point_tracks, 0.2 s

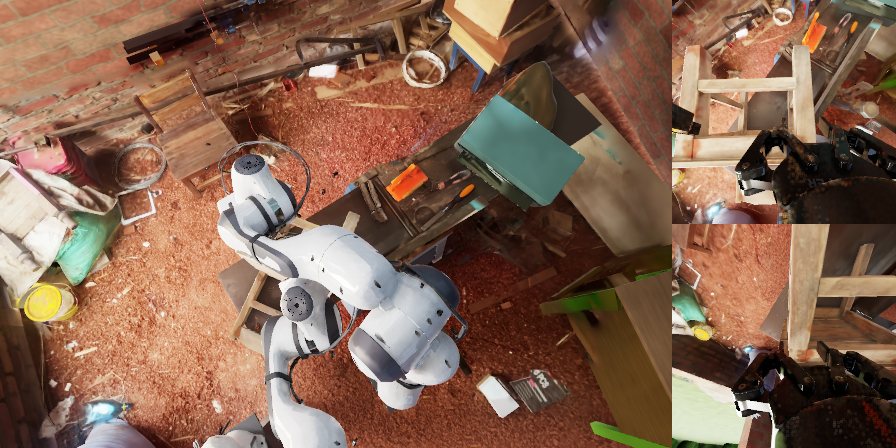R -230 36 1134, -11 49 86, 93 36 -8, 62. L -20 112 1103, 18 -15 97, 92 36 -11, 62. Camera 1389, 0 -30 -95
0: (255.4, 215.5, 1.031)
1: (245.7, 231.2, 1.138)
2: (270.9, 241.2, 1.131)
10: (320.0, 274.5, 0.987)
11: (342.2, 268.3, 1.099)
12: (316.0, 257.6, 1.108)

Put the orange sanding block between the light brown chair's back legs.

0: (268.3, 209.7, 0.993)
1: (252.5, 222.8, 1.097)
2: (278.3, 235.0, 1.099)
10: (301.7, 282.3, 0.944)
11: (327.0, 277.5, 1.056)
12: (300.6, 264.7, 1.066)
